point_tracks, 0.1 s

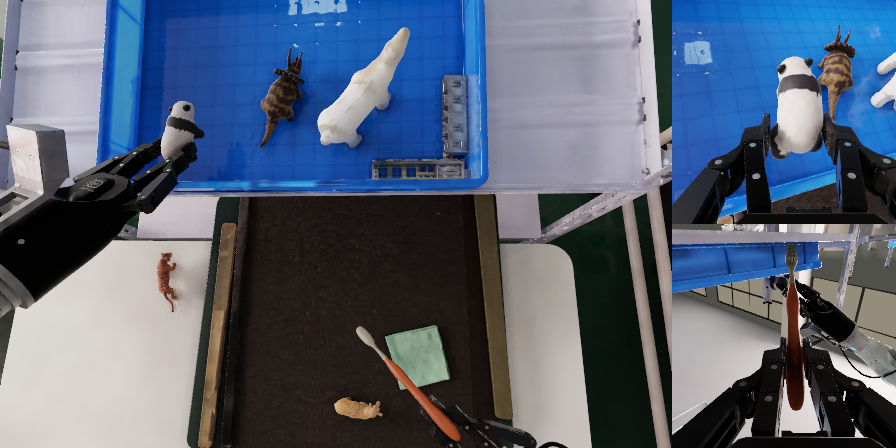R 114 218 494, -72 -67 16, -69 73 -4, 13. L -207 -99 544, 43 -64 64, 90 22 -38, 41. Camera 895, -10 -23 -97
0: (514.4, 489.5, 0.475)
1: (442.9, 399.8, 0.495)
2: (423.9, 420.7, 0.493)
10: (102.8, 203.9, 0.467)
11: (193.7, 151.2, 0.532)
12: (158.1, 144.0, 0.555)

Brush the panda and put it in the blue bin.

0: (514.5, 489.4, 0.475)
1: (439.3, 403.8, 0.495)
2: (427.7, 416.5, 0.494)
10: (111.2, 182.3, 0.465)
11: (184.0, 126.0, 0.538)
12: (171.5, 124.0, 0.544)
